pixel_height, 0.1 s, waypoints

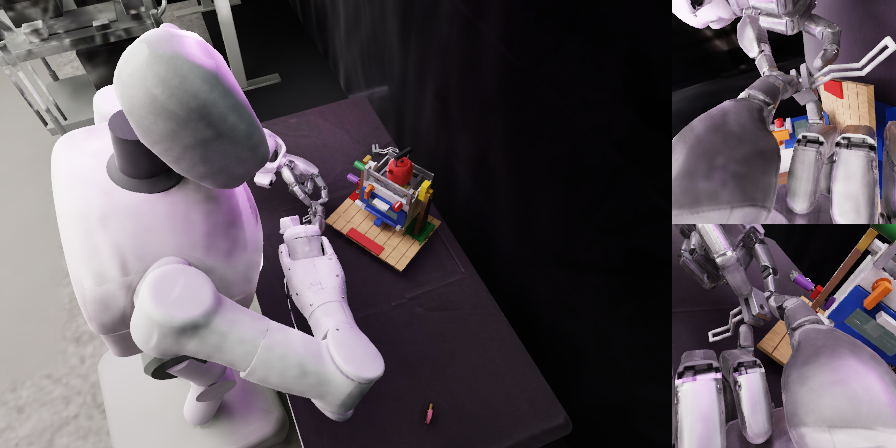R -65 954 687, 2 3 100, 37 -93 2, 30, tips -51 -74 196, -48 -112 196, -27 -77 96, -7 -80 91, 11 -88 81. L -69 950 718, 28 25 -93, 73 57 37, 18, tips -46 81 191, -46 108 192, -27 77 97, -6 80 92, 12 87 83. Camera 1063, -1 83 56, 100 1 0

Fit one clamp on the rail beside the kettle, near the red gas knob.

R315223109500499499503t501499500i500501500m500500500r500500500l500500500 L314203113500500500489t500500500i500500500l500500500
